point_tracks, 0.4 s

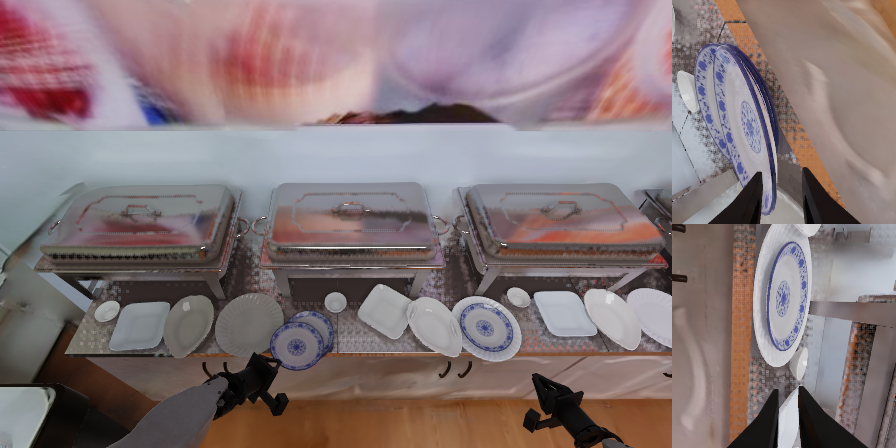R 511 394 842, -21 -40 89, -9 -90 -43, 12. L -160 381 884, 45 7 89, -46 87 16, 25. Base. Camera 980, 0 -66 -75
0: (578.2, 423.8, 0.735)
1: (536.5, 383.7, 0.849)
2: (538.7, 374.9, 0.835)
10: (244.6, 382.8, 0.777)
11: (272.1, 373.6, 0.888)
12: (279.4, 360.1, 0.880)
base: (0.000, 0.000, 0.000)

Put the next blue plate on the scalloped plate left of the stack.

0: (578.2, 423.7, 0.735)
1: (536.5, 383.8, 0.849)
2: (538.7, 374.8, 0.835)
10: (244.1, 382.9, 0.777)
11: (271.1, 374.1, 0.889)
12: (278.9, 359.5, 0.881)
